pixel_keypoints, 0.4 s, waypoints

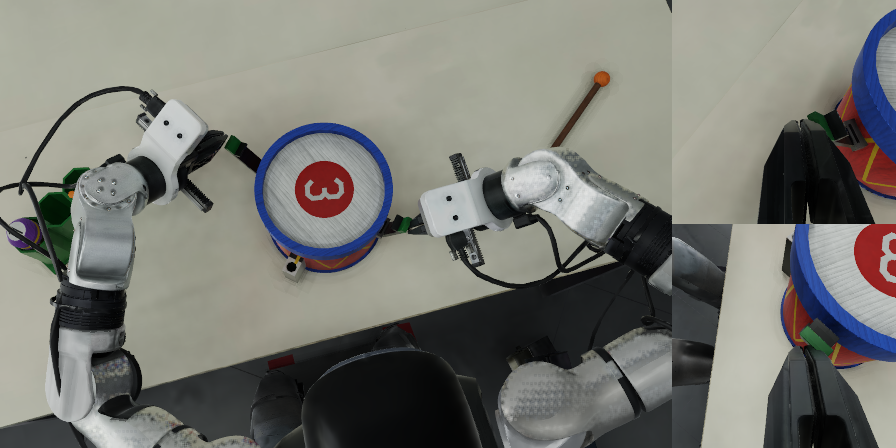R 93 4 803, -69 28 66, -30 -95 9, 0. L -136 -98 821, 56 -44 70, 71 69 -13, 0. Camera 932, 0 -22 -98

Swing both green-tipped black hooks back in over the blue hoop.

R657441492570501494566475493 L324449490408396490397379491
